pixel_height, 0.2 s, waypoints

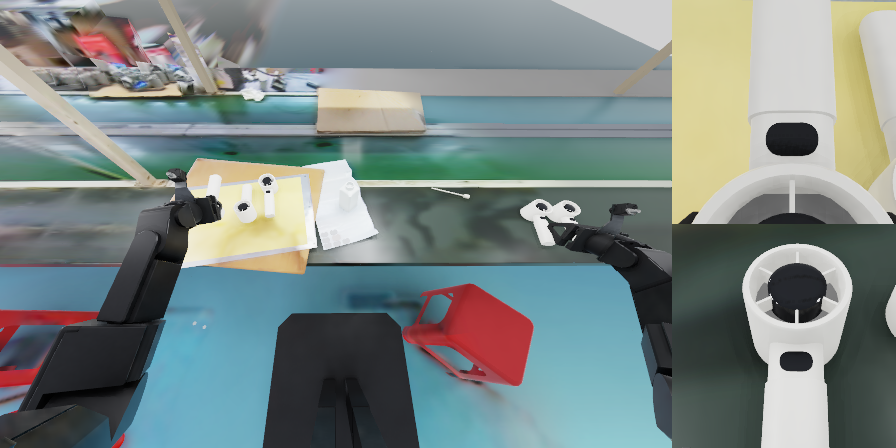R 685 487 270, 14 58 80, 99 0 -17, 65. L -372 456 320, -13 71 70, 98 0 18, 58. Base. Camera 571, 1 87 50, 100 -1 0

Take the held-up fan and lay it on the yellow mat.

R560233069487499501501 L212210095502499500459 B500500500
